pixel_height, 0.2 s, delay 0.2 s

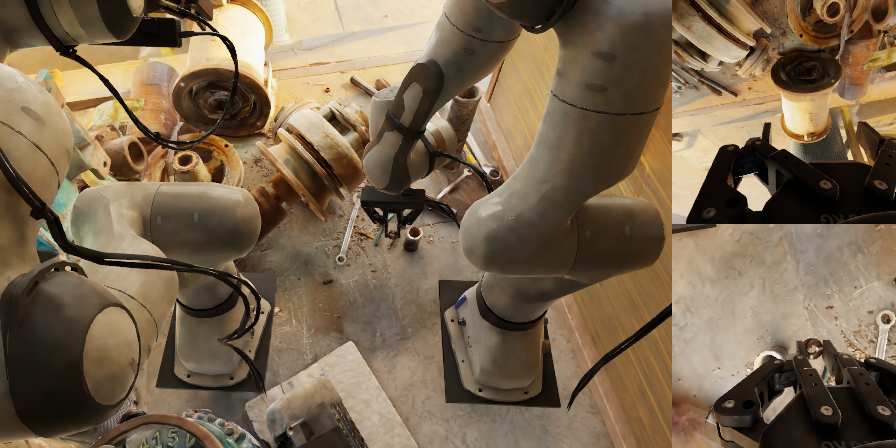R 106 948 530, 6 94 -32, -99 11 13, 23. L -277 508 683, 2 88 48, -100 -1 7, 88. Camera 1049, -2 86 50, 100 3 0

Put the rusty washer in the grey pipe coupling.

R406220109493492505477
